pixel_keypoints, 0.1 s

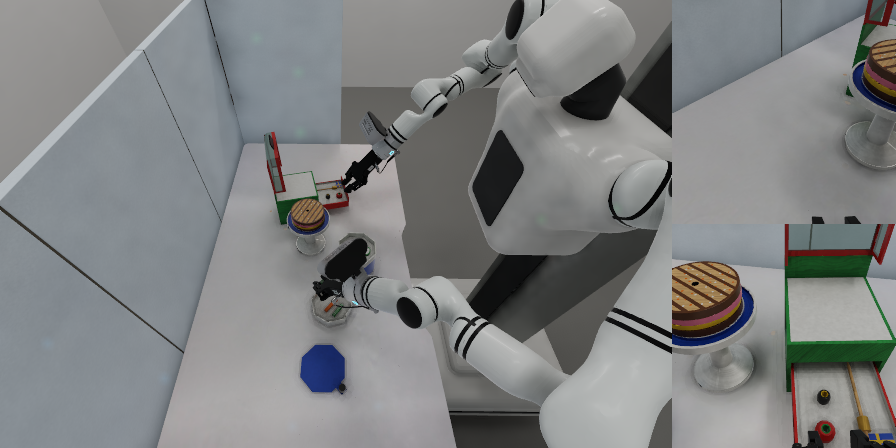R 33 -118 924, -63 59 50, -22 -76 61, 28. L -36 139 728, -52 7 85, 69 -55 47, 20. Camera 730, 0 -64 -77

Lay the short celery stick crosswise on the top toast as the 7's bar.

R538402500513453497509433503 L517550505490546496482560498
